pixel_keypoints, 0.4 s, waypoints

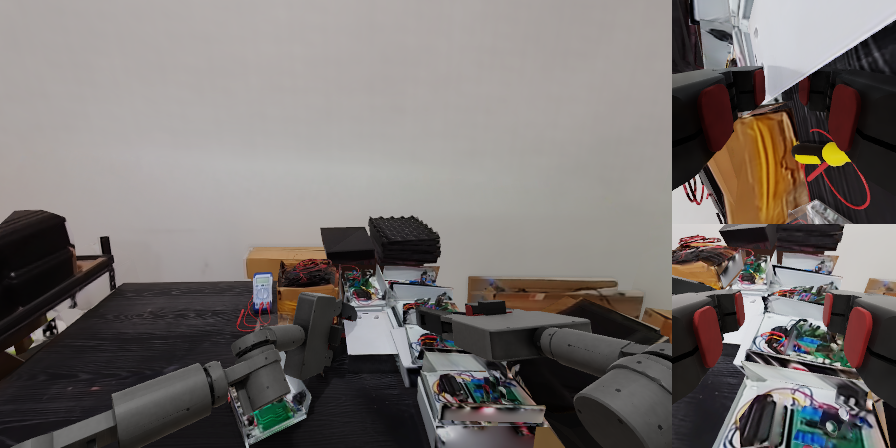R 259 209 745, -16 14 98, 99 -3 16, 106. L 36 301 934, 40 23 89, -23 96 -15, 52. Base. Camera 607, 3 -96 -28

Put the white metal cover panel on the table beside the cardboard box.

R640646500585637500635631500 L496655500512656504515646496 B500500500
